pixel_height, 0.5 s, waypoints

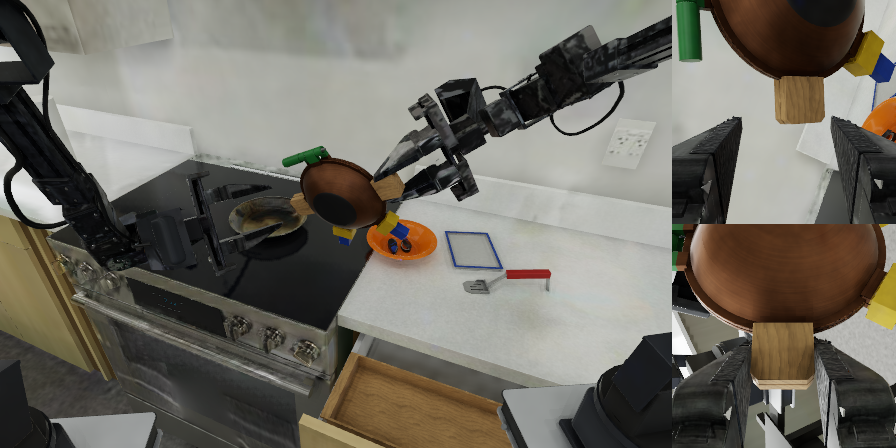R 69 248 476, -84 53 -6, 53 84 6, 34. L -101 310 525, 90 -5 44, 24 88 -40, 53. Camera 596, 0 54 84, 100 0 0

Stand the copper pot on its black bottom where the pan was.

R360213271545496446466 L281257198447462514501
